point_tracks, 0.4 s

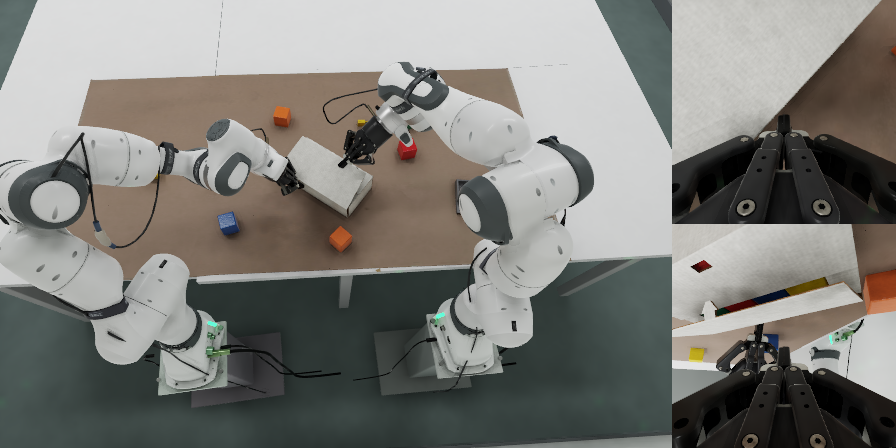R 20 -175 1144, -68 59 42, 46 80 -38, 0. L -113 -118 1214, 49 31 81, 12 90 -42, 1. Camera 1111, 1 -43 -90
0: (372.6, 135.8, 1.093)
1: (341.3, 161.6, 1.148)
2: (344.6, 166.8, 1.140)
10: (275.6, 169.2, 1.116)
11: (299.7, 188.7, 1.210)
12: (299.2, 182.9, 1.218)

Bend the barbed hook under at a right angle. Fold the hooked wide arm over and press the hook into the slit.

0: (372.0, 127.7, 1.106)
1: (341.0, 153.6, 1.160)
2: (344.1, 158.6, 1.152)
10: (274.7, 169.6, 1.117)
11: (299.0, 189.1, 1.210)
12: (298.5, 183.5, 1.219)
